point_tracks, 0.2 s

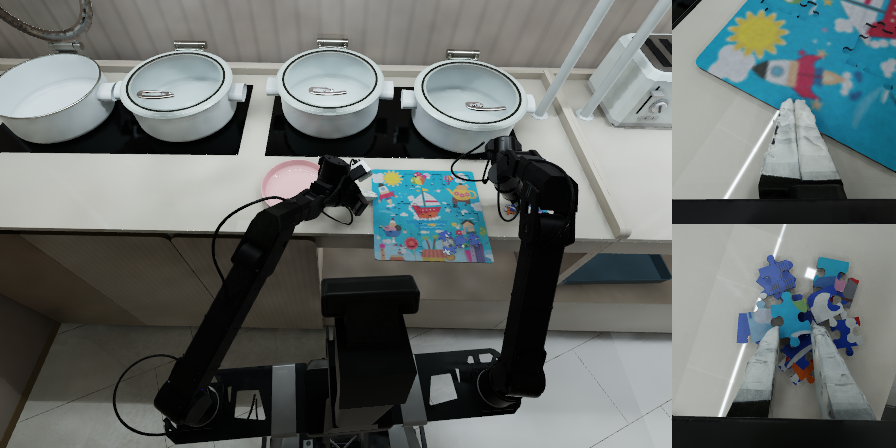R 506 -68 974, 63 26 73, 28 80 -53, 26. L 104 -80 1000, 76 -7 65, 47 75 -47, 0. Camera 809, 0 -55 -84
0: (509.3, 183.9, 0.886)
1: (517.0, 192.5, 0.986)
2: (526.4, 205.5, 0.962)
10: (341.1, 196.2, 0.922)
11: (375.2, 198.0, 0.995)
12: (371.5, 192.9, 1.004)

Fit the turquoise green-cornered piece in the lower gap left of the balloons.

0: (509.7, 182.7, 0.884)
1: (518.2, 191.9, 0.982)
2: (526.0, 203.0, 0.962)
10: (341.1, 196.2, 0.922)
11: (375.2, 197.9, 0.995)
12: (371.5, 192.9, 1.004)
